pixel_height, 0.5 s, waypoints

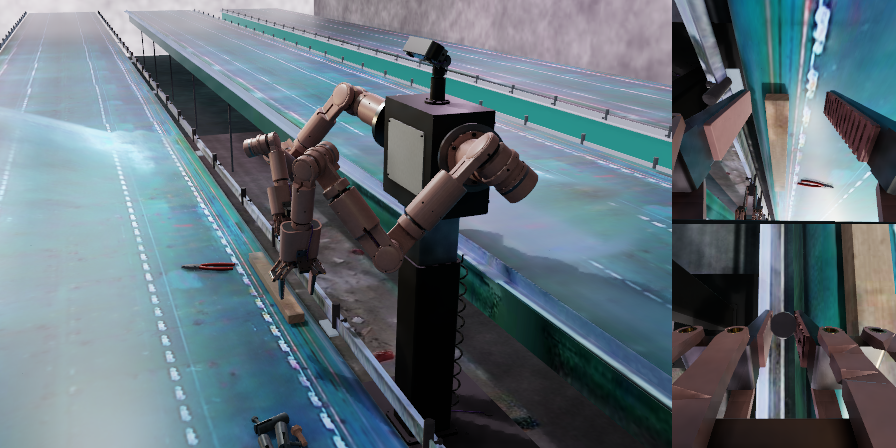R -126 774 1905, 17 87 -47, -94 1 -34, 19. L -92 709 1481, -9 97 25, -94 0 -34, 63. Camera 819, 0 34 94, 100 0 0

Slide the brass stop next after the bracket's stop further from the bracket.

R285242042500500500481 L296292111500500500501
